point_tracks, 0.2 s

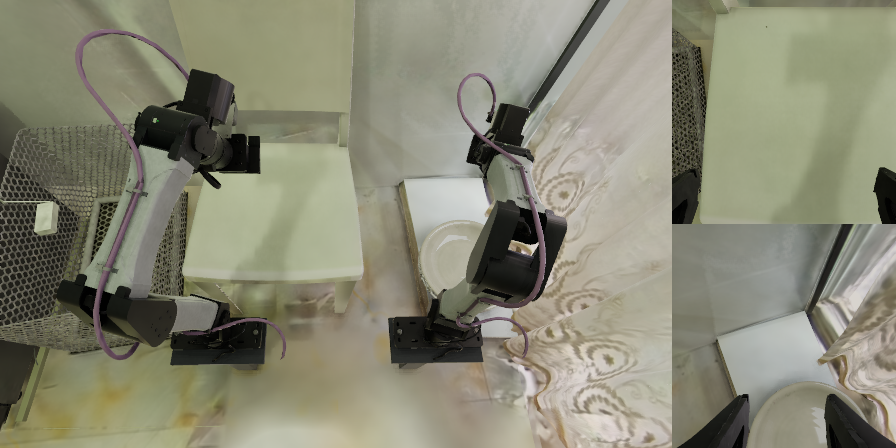R 374 -179 921, 28 -24 93, 94 25 -22, 38. L -209 -126 740, -2 -3 100, 100 -1 2, 90. Camera 1232, 2 -46 -89
0: (494.5, 154.2, 0.810)
1: (476.9, 148.2, 0.928)
2: (501.5, 153.1, 0.915)
10: (210.4, 149.6, 0.620)
11: (257.5, 159.6, 0.741)
12: (201.4, 160.0, 0.739)

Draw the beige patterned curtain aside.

0: (497.7, 144.8, 0.874)
1: (494.4, 129.6, 0.975)
2: (516.5, 137.9, 0.957)
